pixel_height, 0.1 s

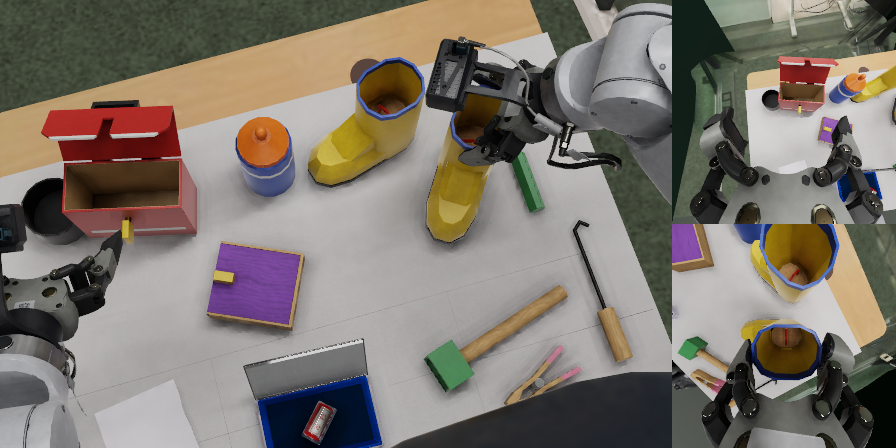R 158 905 370, -48 87 15, 28 -1 96, 89. L -275 792 200, -12 56 82, 99 0 14, 121. Camera 1048, 0 96 27, 100 0 0

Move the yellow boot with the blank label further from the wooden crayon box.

R474117143500491500459
